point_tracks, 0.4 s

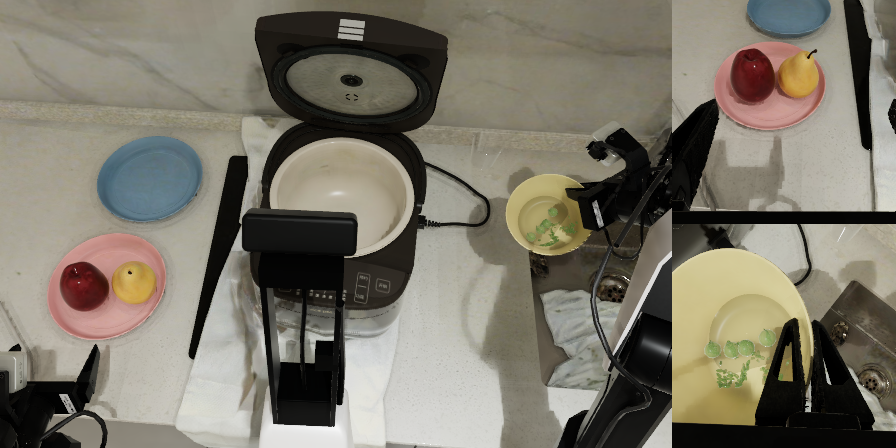R 343 -44 841, -36 -16 92, 85 -46 25, 6. L -373 171 787, 1 -64 77, 100 -1 -1, 101. Camera 978, 0 -51 -86
0: (648.1, 203.7, 0.731)
1: (570.1, 196.9, 0.838)
2: (583.8, 188.8, 0.845)
10: (17.8, 434.5, 0.695)
11: (100.9, 352.1, 0.786)
12: (10.5, 352.4, 0.788)

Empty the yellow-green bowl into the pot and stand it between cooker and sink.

0: (591.9, 191.7, 0.726)
1: (525.2, 180.7, 0.835)
2: (536.2, 173.4, 0.838)
